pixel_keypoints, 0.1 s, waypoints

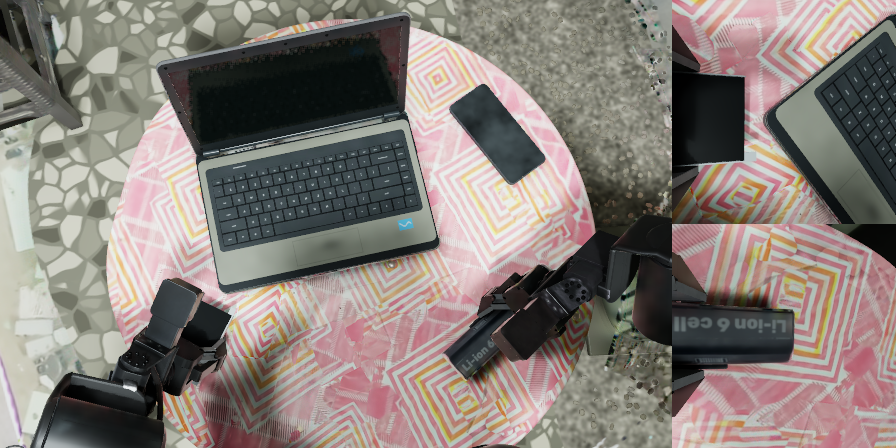R 237 146 980, -33 44 84, -64 -75 14, 54. L -201 159 970, 18 -16 97, 90 43 -10, 72. Camera 1031, 0 -21 -98

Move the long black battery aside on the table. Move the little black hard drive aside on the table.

R727586504702659504667623500 L310693504366653507313638501
